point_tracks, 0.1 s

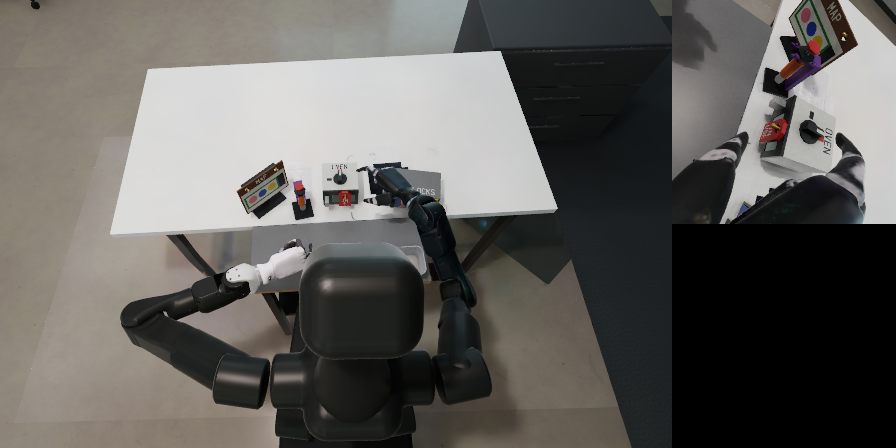R 79 -106 1156, -73 15 67, -26 -96 -7, 79, tips 0 78 171, 1 169 178, -12 94 122, -29 102 125, -46 106 121. L -103 61 1144, 10 -65 75, 99 13 -2, 44, tips -3 100 159, -3 166 162, 11 110 106, 31 106 108, 49 108 108. Camera 1174, -1 -46 -89
0: (397.7, 178.4, 1.076)
1: (367.5, 204.0, 1.159)
2: (358.9, 171.1, 1.152)
3: (0.000, 0.078, 0.171)
4: (0.001, 0.169, 0.178)
5: (-0.012, 0.094, 0.122)
6: (-0.029, 0.102, 0.125)
7: (-0.046, 0.106, 0.121)
10: (292.3, 276.3, 1.054)
11: (311.0, 246.5, 1.144)
12: (289.1, 243.6, 1.145)
13: (-0.003, 0.100, 0.159)
14: (-0.003, 0.166, 0.162)
15: (0.011, 0.110, 0.106)
16: (0.031, 0.106, 0.108)
17: (0.049, 0.108, 0.108)

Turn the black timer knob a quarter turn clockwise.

0: (415.7, 197.6, 1.100)
1: (377.3, 218.0, 1.163)
2: (374.4, 182.9, 1.155)
3: (0.000, 0.079, 0.171)
10: (292.4, 276.3, 1.054)
11: (311.7, 246.6, 1.144)
12: (288.5, 243.5, 1.145)
